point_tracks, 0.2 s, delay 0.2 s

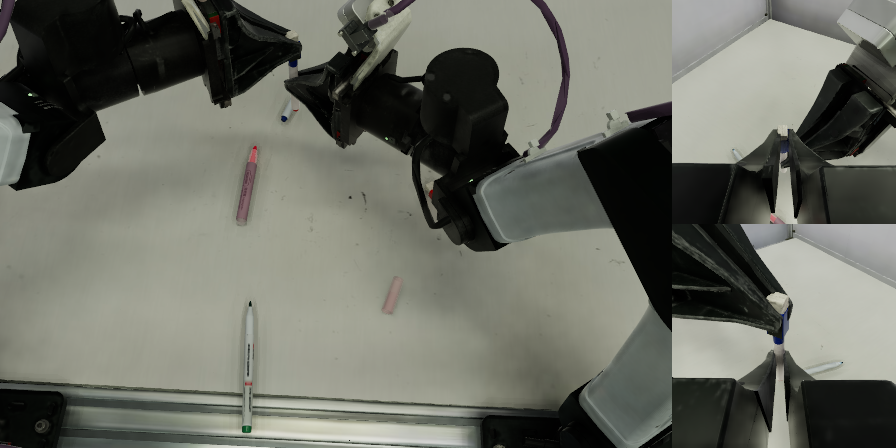R -37 -145 690, -80 -53 28, 60 -71 38, 8. L -48 -174 640, 88 -39 27, 47 78 -41, 10. Camera 704, 1 -44 -90
0: (397.8, 139.1, 0.657)
1: (291.6, 89.7, 0.684)
2: (308.5, 72.5, 0.695)
10: (165.2, 82.3, 0.608)
11: (292.7, 50.4, 0.634)
12: (278.6, 29.2, 0.646)

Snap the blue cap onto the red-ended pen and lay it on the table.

0: (399.4, 128.9, 0.638)
1: (290.8, 70.8, 0.656)
2: (303.0, 57.1, 0.663)
10: (169.4, 97.8, 0.625)
11: (290.4, 69.3, 0.662)
12: (281.3, 56.1, 0.671)
